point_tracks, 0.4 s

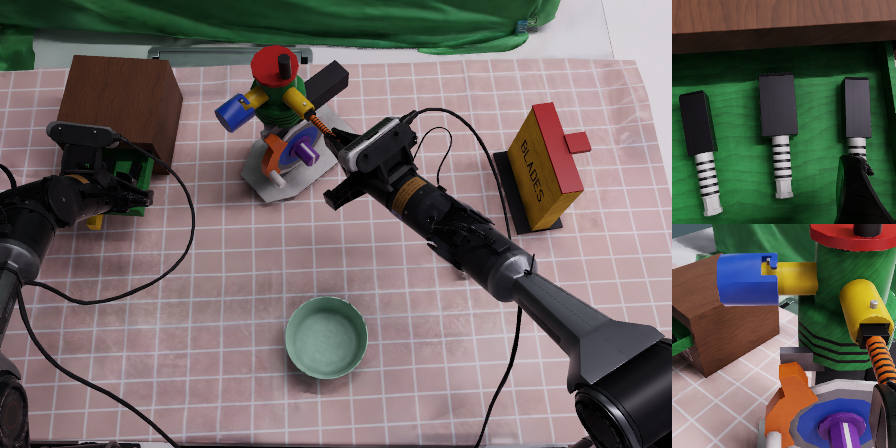R -1 -111 801, -65 -55 53, 74 -62 27, 8. L -315 -59 884, 7 -19 98, 99 14 -4, 21. Camera 912, 1 -37 -93
0: (398.9, 187.5, 0.738)
1: (327.3, 146.6, 0.797)
2: (343.1, 134.3, 0.805)
10: (80.5, 195.7, 0.766)
11: (134.2, 185.7, 0.883)
12: (106.6, 181.8, 0.884)

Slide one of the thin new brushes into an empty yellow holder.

0: (409.8, 198.8, 0.733)
1: (339.5, 155.0, 0.794)
2: (350.8, 146.0, 0.799)
10: (80.5, 195.7, 0.766)
11: (133.8, 185.7, 0.882)
12: (106.8, 181.8, 0.884)
